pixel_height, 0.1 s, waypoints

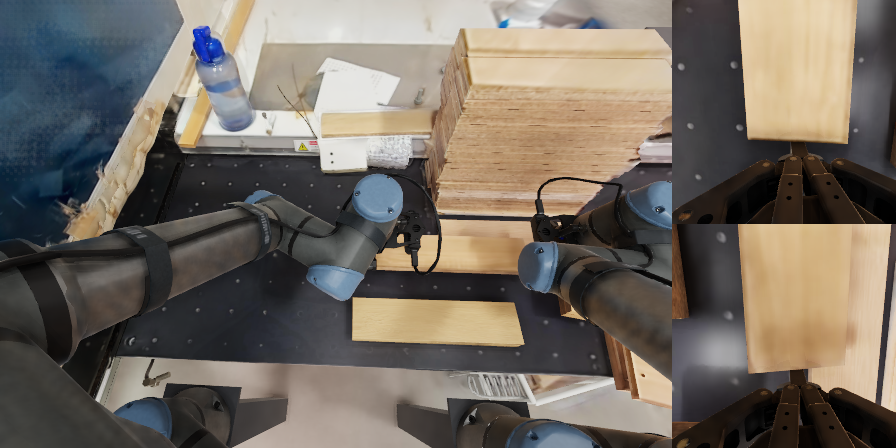R 463 683 289, -4 99 16, 5 -16 99, 0. L 70 682 304, 4 99 16, -3 16 -99, 0. Camera 742, -1 87 49, 100 1 0

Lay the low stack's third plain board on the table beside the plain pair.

R523260055500499499499 L363254061499500499500
